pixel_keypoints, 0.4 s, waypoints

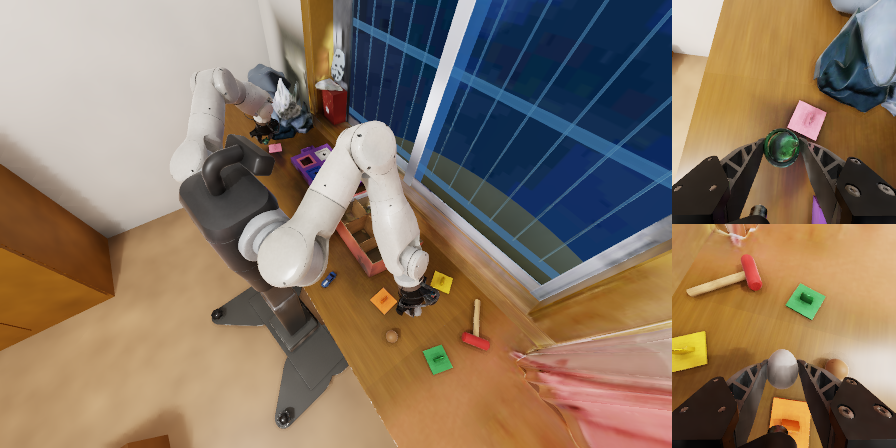R 257 279 813, 31 75 59, -66 61 -43, 35. L -371 -438 1301, -17 30 94, 78 -54 32, 41. Camera 913, 0 -58 -82

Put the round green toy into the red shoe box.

R573594500579623491576630509 L470357426476383425472384438
